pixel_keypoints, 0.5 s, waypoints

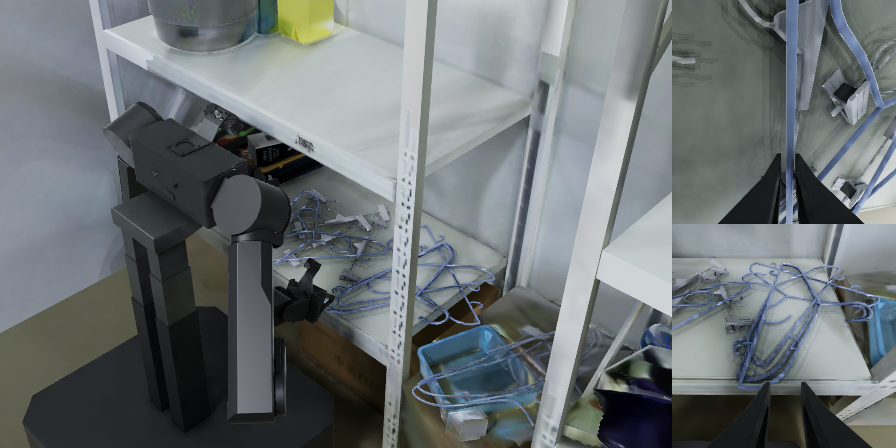R -22 170 1965, 64 -5 77, 72 41 -56, 23. L -178 11 2325, 36 81 47, 86 -8 -51, 10. Camera 1410, 0 -81 -59

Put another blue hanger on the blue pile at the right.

R457617500483601501498615499 L420454499440506500434506498
